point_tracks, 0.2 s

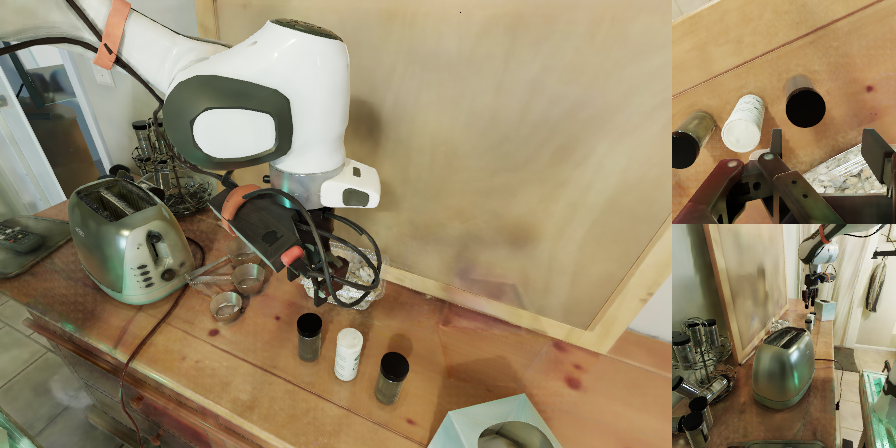R -45 97 502, -6 81 58, -67 -46 58, 61. Camera 544, 6 -81 -58
0: (307.4, 223.6, 0.432)
1: (323.7, 302.8, 0.479)
2: (291.0, 272.6, 0.525)

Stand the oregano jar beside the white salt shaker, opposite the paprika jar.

done
